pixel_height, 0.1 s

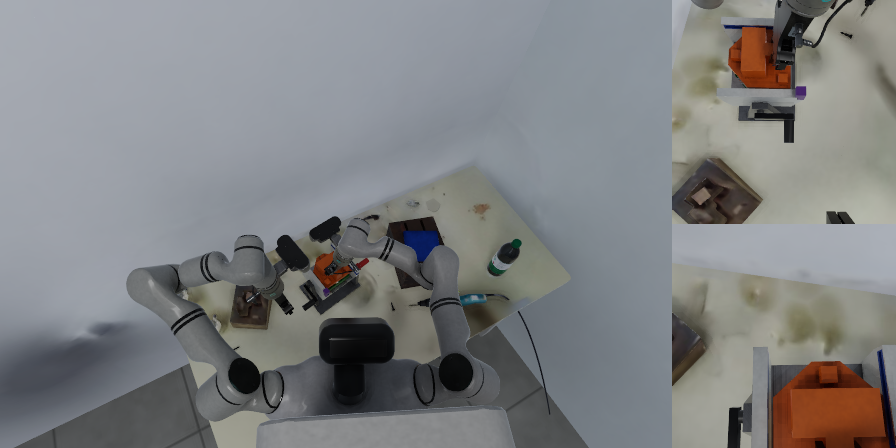R 16 1107 545, -14 97 19, 79 0 61, 22. L -119 964 372, 11 99 9, 62 0 -79, 4. Camera 1287, 1 84 54, 100 -2 0

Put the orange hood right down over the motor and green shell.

R335270174500500500478 L285304323500500500499
